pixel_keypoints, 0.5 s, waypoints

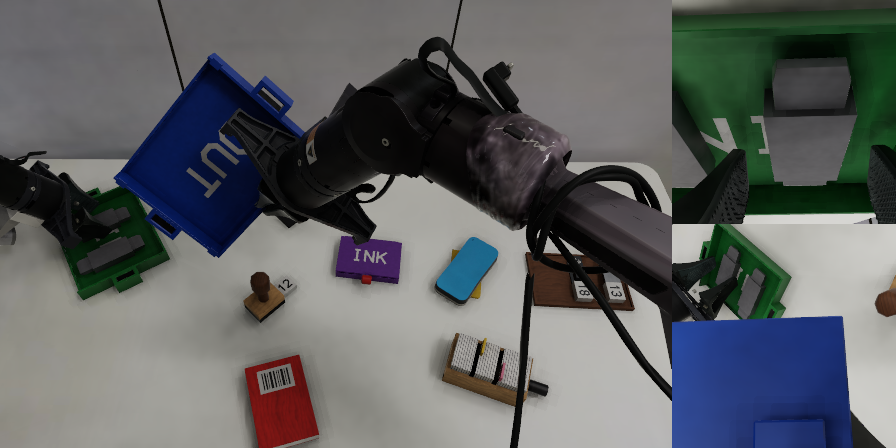R -65 -25 546, -50 22 84, 74 62 27, 3. L -370 -8 828, 43 30 85, -54 -67 50, 51. Camera 688, 0 -59 -80

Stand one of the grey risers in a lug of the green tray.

R493408500429455501443472499 L193454507261485494268506519
